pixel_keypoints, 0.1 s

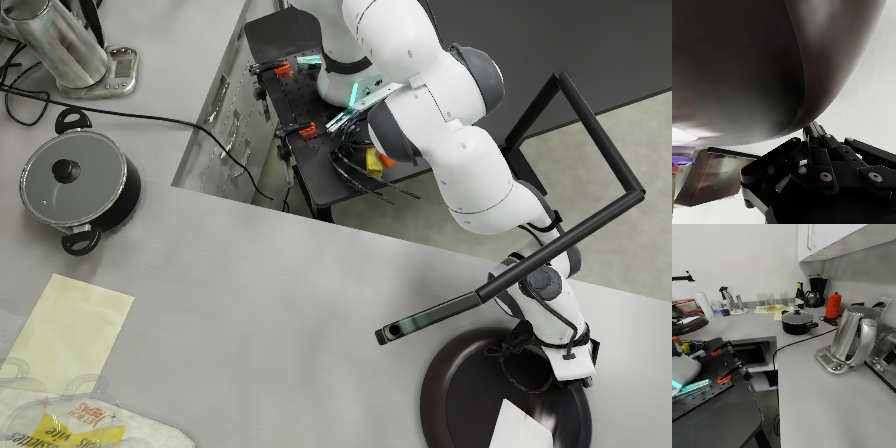R 525 330 902, 52 69 50, 69 -69 24, 0. Camera 1005, 0 -33 -95

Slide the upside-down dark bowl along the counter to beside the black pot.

R731687506741737508746726508
